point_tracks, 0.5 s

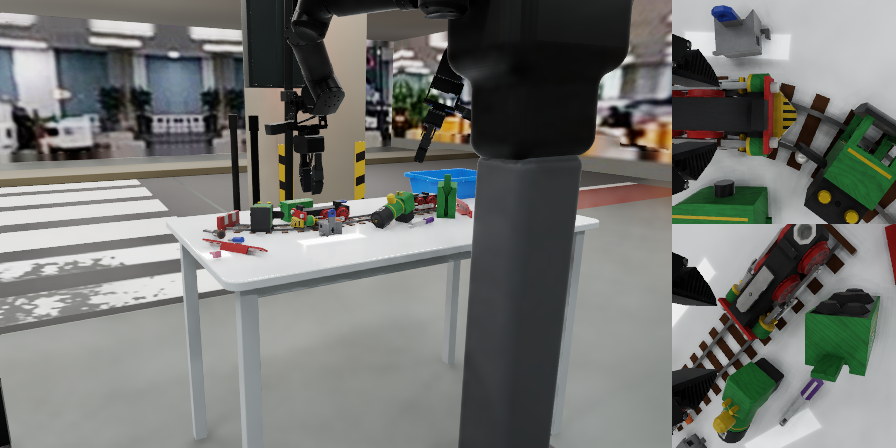R 263 -201 1557, -33 94 13, -13 9 -99, 53. L -74 -97 1419, 2 97 25, -54 -20 82, 45. Camera 344, 0 -97 -23
0: (433.4, 123.3, 1.542)
1: (419.5, 160.5, 1.594)
2: (420.3, 159.7, 1.521)
10: (308.6, 147.6, 1.389)
11: (304.7, 188.4, 1.445)
12: (315.9, 191.5, 1.392)

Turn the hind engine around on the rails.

0: (427.0, 133.9, 1.581)
1: (411.7, 169.7, 1.628)
2: (420.9, 171.1, 1.558)
10: (308.7, 147.6, 1.390)
11: (304.7, 188.4, 1.446)
12: (316.0, 191.5, 1.392)
